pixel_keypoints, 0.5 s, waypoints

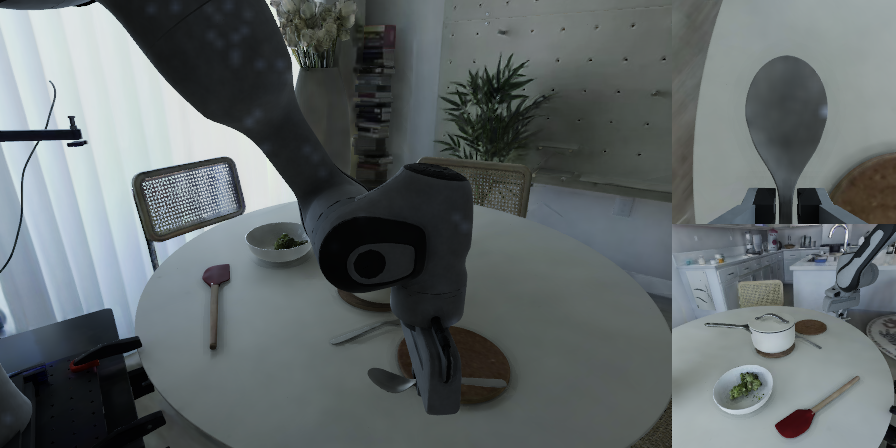R 114 206 542, 2 93 37, -2 -37 93, 12. Camera 484, -1 -92 -38

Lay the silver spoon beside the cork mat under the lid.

R661664481652785494644768474
